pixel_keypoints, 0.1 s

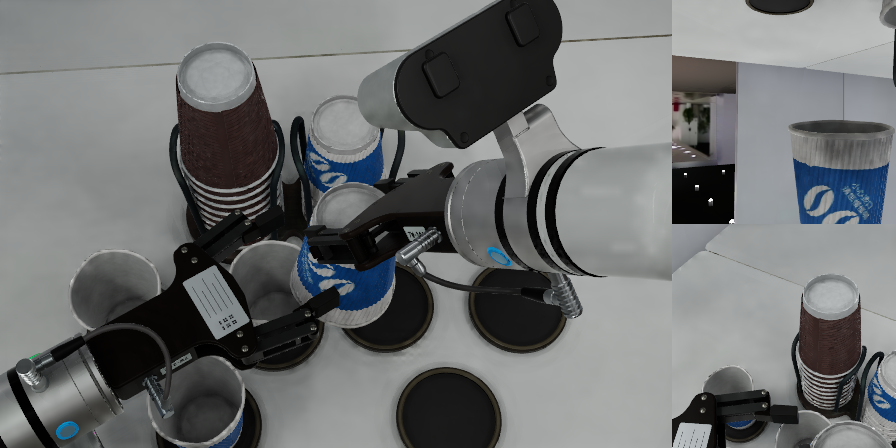R 15 -5 591, -48 0 88, 76 -51 41, 55. L -29 26 589, 85 -47 25, -53 -75 40, 63. Camera 782, 0 -47 -88

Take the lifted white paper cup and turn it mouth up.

R631485500483528502561449498 L309683508441483506501616510
